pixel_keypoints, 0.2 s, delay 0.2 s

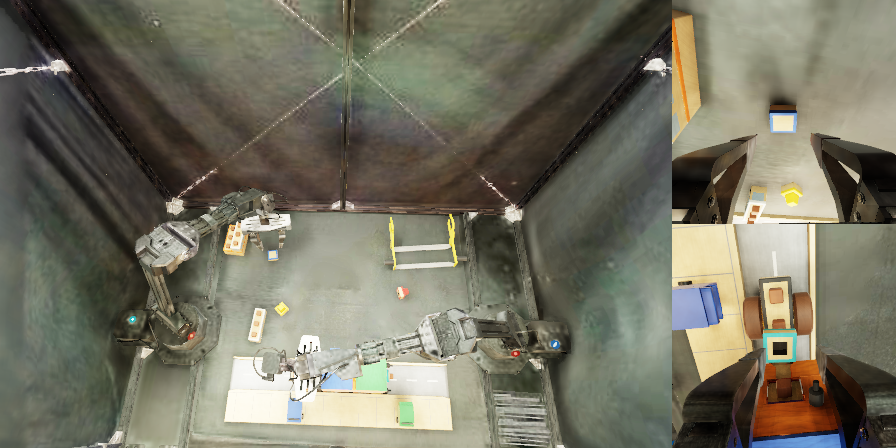R -78 389 1051, -15 39 91, 7 -91 40, 39. L -211 70 1280, 4 66 75, 99 -12 6, 50. Camera 1240, 0 -44 -90

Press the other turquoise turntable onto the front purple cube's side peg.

R475716482468741480470701485 L429496498448529498424534498
